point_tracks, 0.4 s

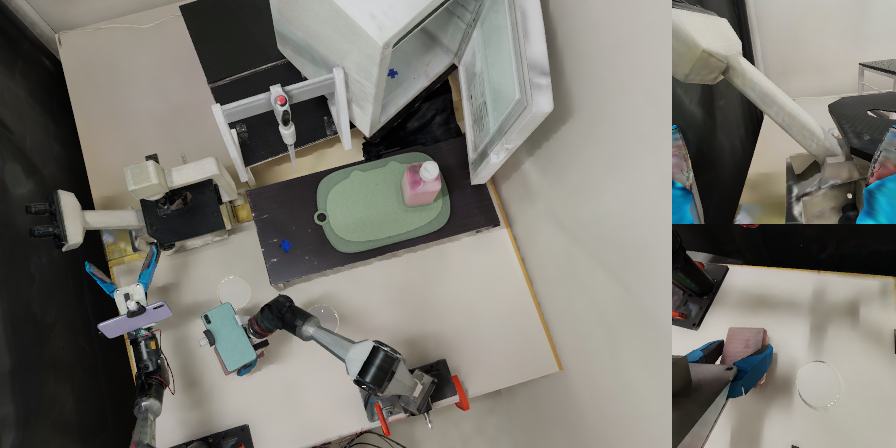R -262 338 1453, -51 46 73, -46 -86 21, 86. L -512 68 1332, -31 -93 19, 94 -28 17, 142. Camera 1534, 0 -20 -98
0: (253.9, 339.8, 1.365)
1: (244.0, 372.6, 1.441)
2: (226.6, 335.6, 1.464)
10: (134.1, 300.4, 1.310)
11: (155.6, 242.5, 1.346)
12: (87.1, 262.3, 1.318)

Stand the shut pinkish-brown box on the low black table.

0: (252.3, 339.2, 1.335)
1: (241.1, 371.5, 1.410)
2: (224.6, 336.9, 1.431)
